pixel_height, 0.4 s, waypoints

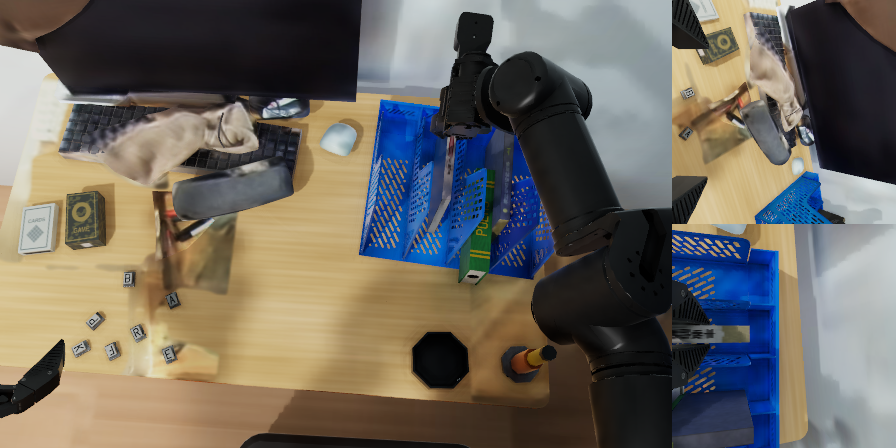R 198 913 498, 4 96 29, 99 0 -14, 17. L -390 769 142, 32 59 74, 92 0 -40, 108. Camera 1071, 0 94 34, 100 0 0

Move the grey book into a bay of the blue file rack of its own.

R452131155499500499483
